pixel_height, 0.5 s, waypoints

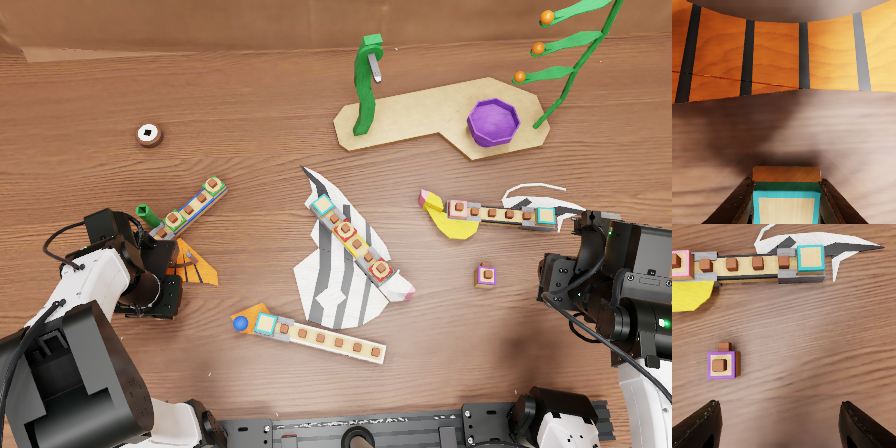R 330 712 187, 6 87 49, 99 0 -13, 57. L -304 870 167, 0 100 -4, 100 0 -4, 30. Camera 888, 0 94 34, 100 0 0

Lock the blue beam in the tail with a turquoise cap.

R563271176500500500499 L142281102504526502470
